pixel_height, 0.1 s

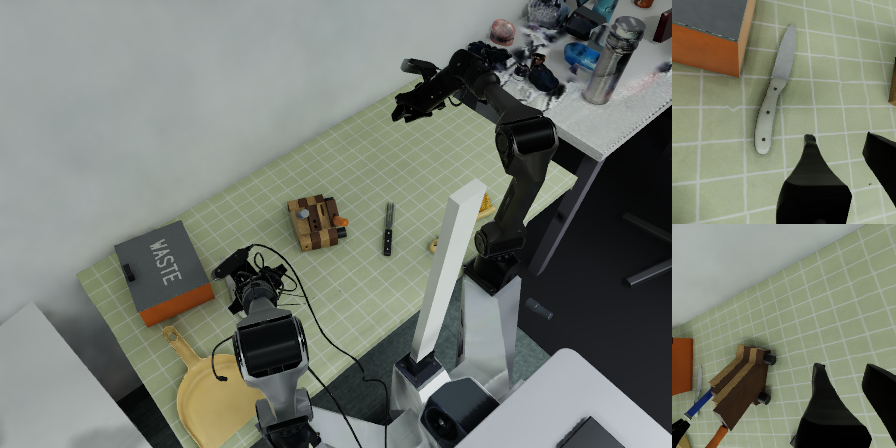R 162 915 1034, -54 82 20, 81 45 38, 33. L -172 1062 637, -12 82 55, 77 -28 58, 42. Camera 1147, 0 79 61, 100 0 0

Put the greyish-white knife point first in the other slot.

R402116232500500500501 L249295066503508521501
